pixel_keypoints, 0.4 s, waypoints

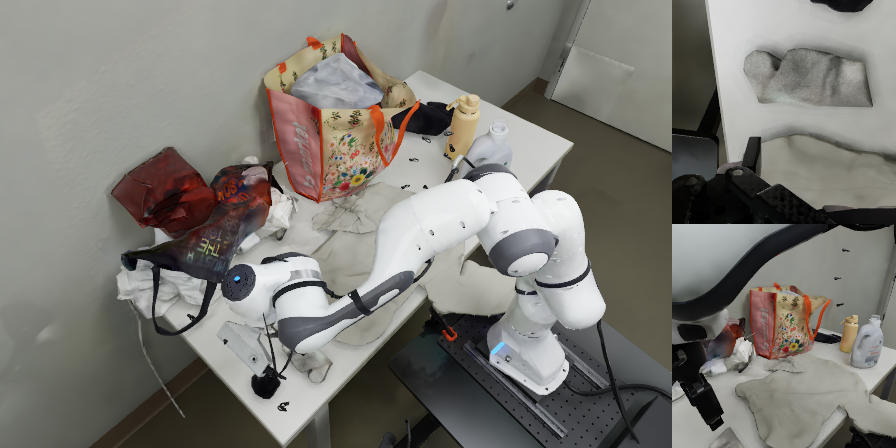R -109 266 1126, 18 48 86, -73 -52 44, 88. Camera 1218, 0 -65 -76

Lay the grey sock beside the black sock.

done
